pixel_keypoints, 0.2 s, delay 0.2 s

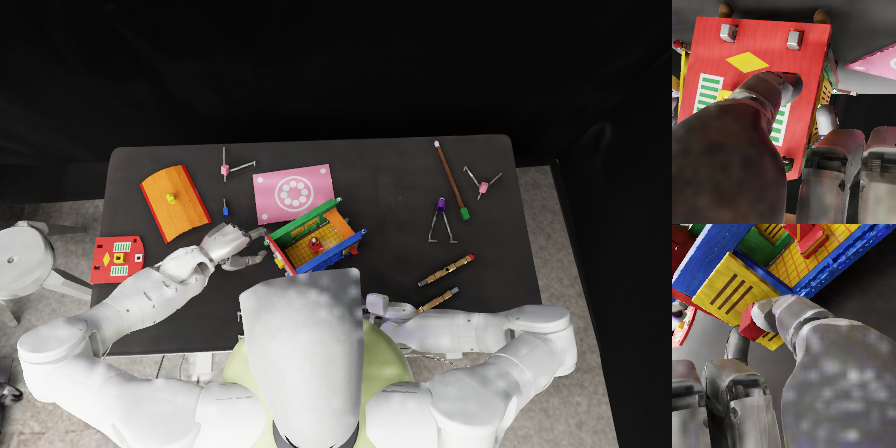R -38 155 1139, -56 -79 25, 83 -53 18, 10, tips -37 -84 195, -35 -100 194, -20 -74 103, 1 -77 96, 20 -84 87. L -182 57 1184, 66 10 74, 22 -97 -6, 21, tips -43 78 197, -42 108 198, -20 74 102, 0 76 96, 18 82 86. Camera 1217, 1 -33 -94

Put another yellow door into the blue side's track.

R510653504480596505487589503i500500500m500500500 L392528500432524500429542500t500500500i500500500m500500500
